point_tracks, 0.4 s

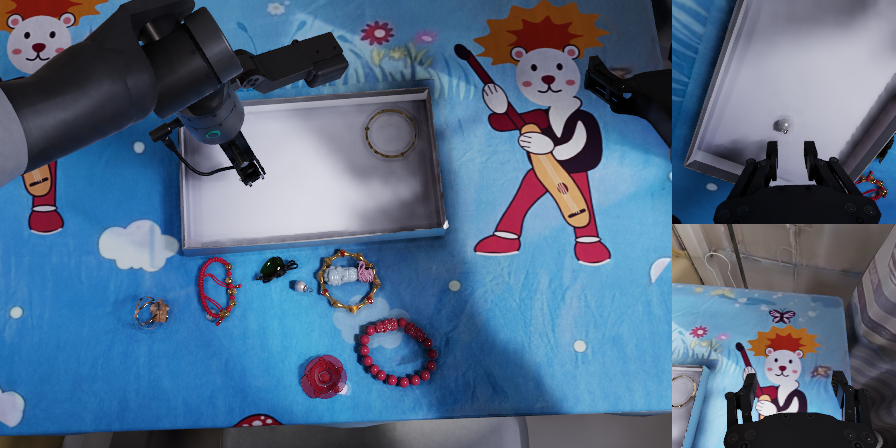R 287 -156 769, -10 -62 77, 99 -15 1, 72. L -102 -70 903, 8 23 97, 50 83 -24, 24. Camera 906, 0 -29 -96
0: (693.1, 128.1, 0.676)
1: (589.2, 68.2, 0.769)
2: (684.3, 54.3, 0.770)
10: (221.9, 123.9, 0.786)
11: (254.7, 177.4, 0.897)
12: (235.8, 145.2, 0.908)

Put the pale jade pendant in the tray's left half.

10: (265.0, 164.3, 0.770)
11: (287.0, 212.8, 0.883)
12: (271.9, 176.7, 0.892)
